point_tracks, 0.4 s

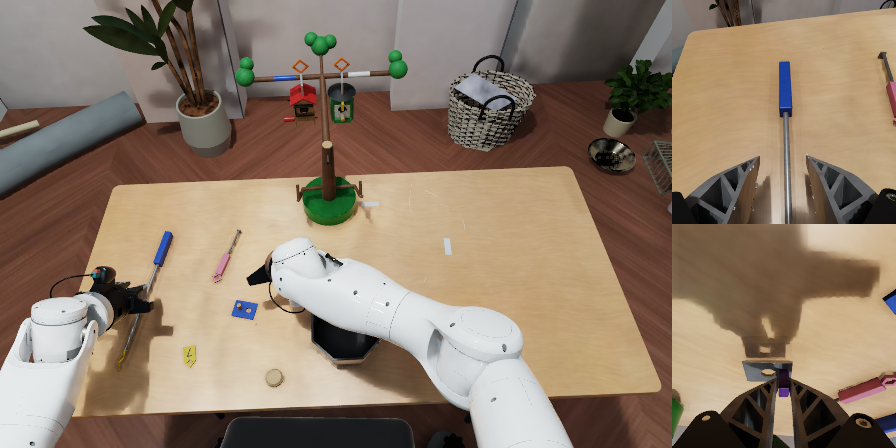R -132 92 1072, -28 6 96, -88 39 -28, 6. L -413 134 1037, 11 -19 98, 99 12 -9, 31. Camera 974, -1 -57 -82
0: (284.8, 268.3, 0.957)
1: (280.2, 264.3, 1.076)
2: (269.0, 269.4, 1.068)
10: (105.8, 308.6, 0.920)
11: (149.9, 289.8, 1.035)
12: (126.4, 286.6, 1.039)

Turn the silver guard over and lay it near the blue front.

0: (284.4, 272.1, 0.969)
1: (279.1, 268.5, 1.087)
2: (270.8, 272.5, 1.082)
10: (106.2, 308.9, 0.920)
11: (150.2, 290.0, 1.035)
12: (127.1, 286.9, 1.039)
